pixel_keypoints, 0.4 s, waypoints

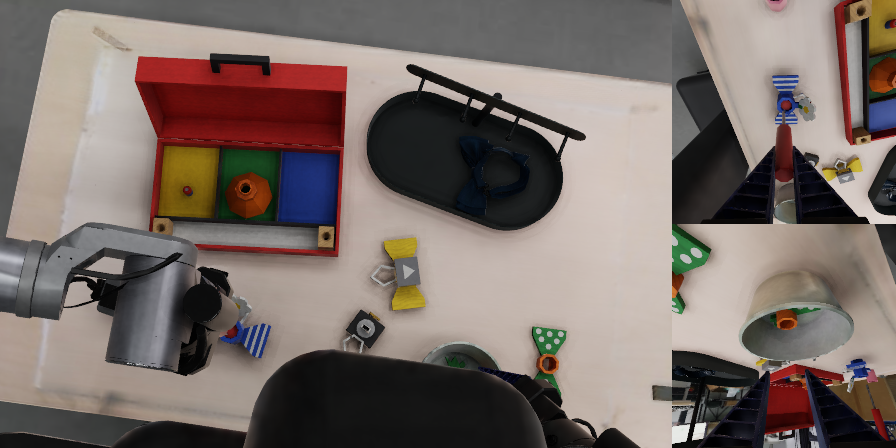R 181 210 1107, -37 -29 88, -79 60 -13, 39. L -151 128 1043, 2 19 98, 29 -94 18, 18. Camera 1222, 0 -18 -98

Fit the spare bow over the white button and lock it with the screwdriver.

R744808470704713473667759472 L363642500383642498377665502
